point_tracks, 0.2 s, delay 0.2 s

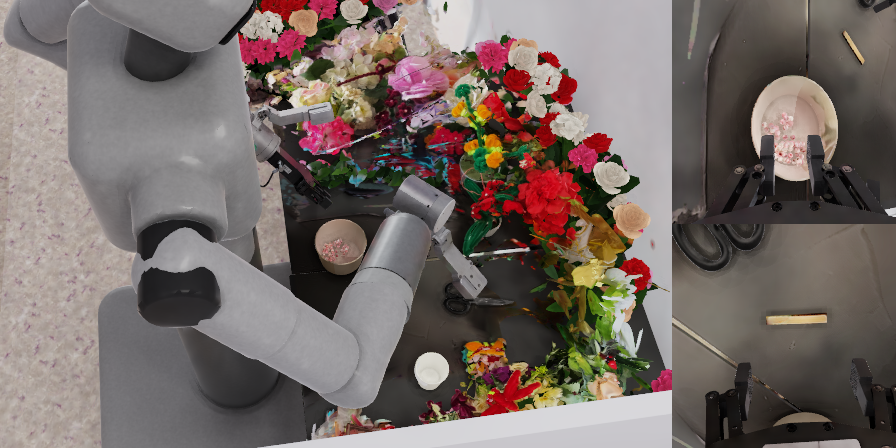R 129 94 1488, 0 50 87, -60 69 -40, 63. L -24 -48 1539, 68 61 41, 13 45 -88, 20. Camera 1410, 0 -51 -86
0: (414.0, 244.4, 1.384)
1: (421.8, 260.2, 1.504)
2: (395.2, 293.8, 1.471)
10: (276.6, 156.2, 1.490)
11: (324.3, 202.5, 1.521)
12: (321.8, 193.2, 1.557)

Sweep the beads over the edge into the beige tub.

done
